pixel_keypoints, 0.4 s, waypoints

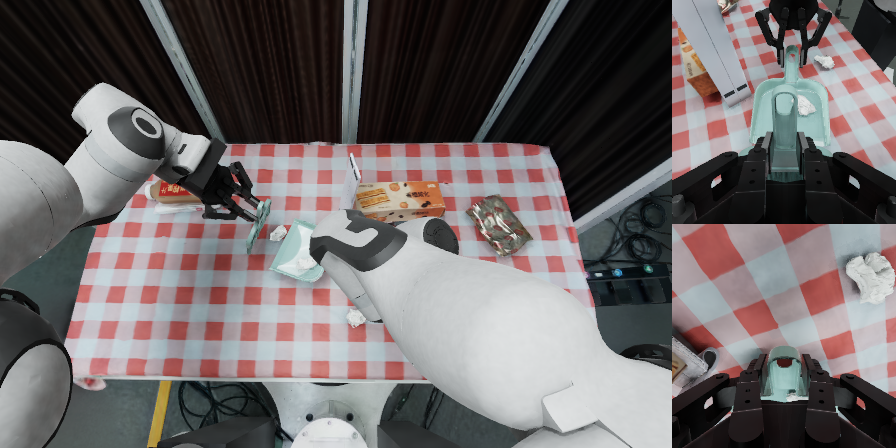R 30 93 840, -37 21 90, -39 84 -36, 31. L -173 -30 778, 64 50 58, -35 87 -35, 20. Camera 886, 0 -39 -92

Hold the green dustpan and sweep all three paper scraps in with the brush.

R532550517515557511511569525 L367422503412481508416469499
